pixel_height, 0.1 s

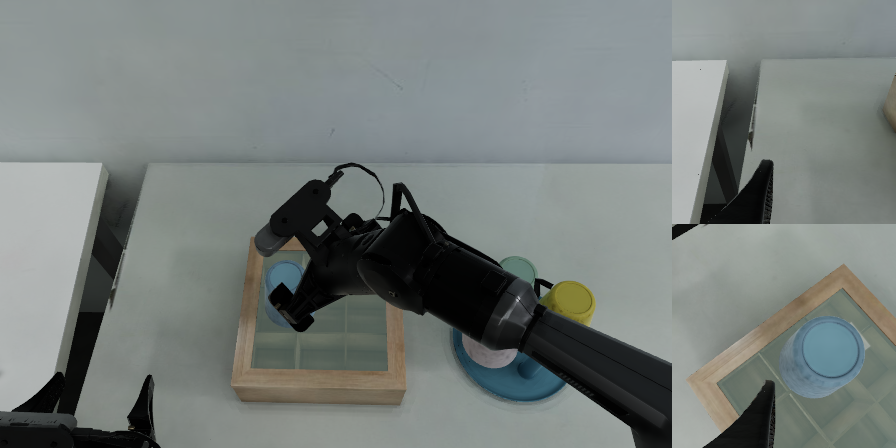R -37 545 285, -42 83 36, 65 0 76, 94. L -283 607 167, 1 33 94, 100 5 -3, 100. Camera 763, -1 84 55, 100 1 0

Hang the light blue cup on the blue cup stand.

R306276214499498500501 L103386156
